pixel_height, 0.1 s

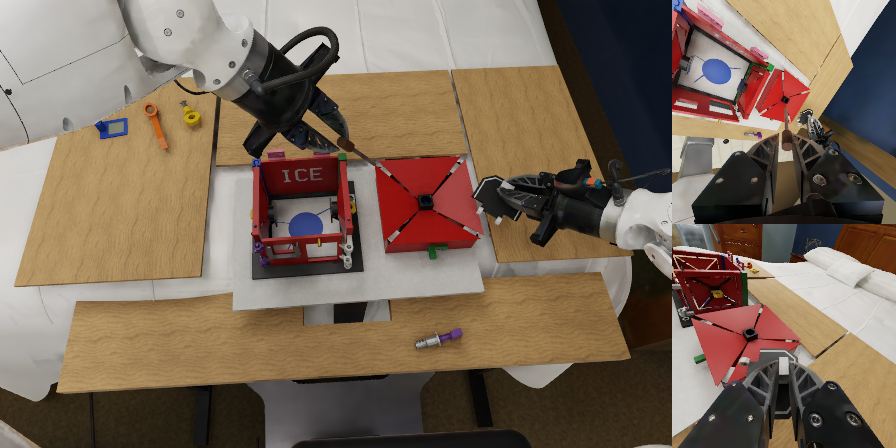R 284 596 357, -64 53 57, 55 -20 81, 10. L 4 436 336, 61 79 4, 64 -53 56, 14. Camera 735, 0 90 44, 100 0 0

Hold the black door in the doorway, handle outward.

R498204150506475490490 L342151298497520518486
